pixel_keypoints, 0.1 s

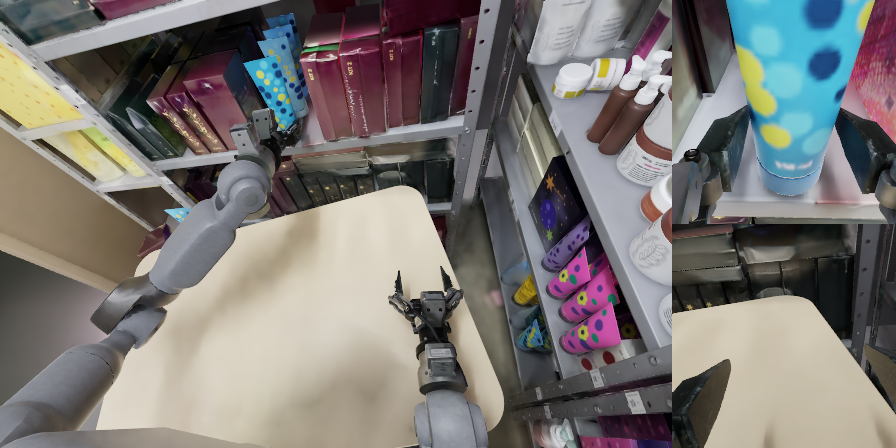R 186 102 664, 5 -67 74, 97 -14 -20, 88. L -124 -261 767, 14 -67 73, 97 -6 -24, 55. Camera 728, -23 -53 -82

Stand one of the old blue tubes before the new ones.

L439372517458339522446341508
